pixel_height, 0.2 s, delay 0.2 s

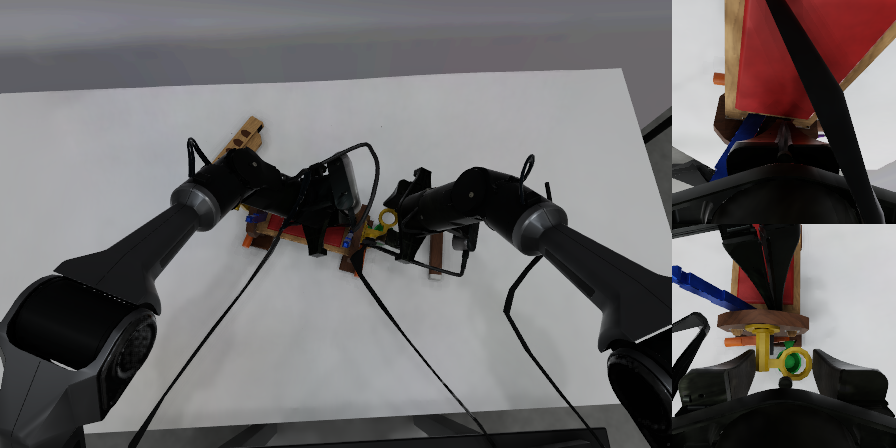R 84 669 222, -43 89 14, 24 -3 97, 54. L 17 674 228, 64 77 0, -1 1 100, 0. Camera 774, 0 95 31, 100 0 0

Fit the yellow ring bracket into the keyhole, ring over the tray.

R388224104492502504496 L347220101
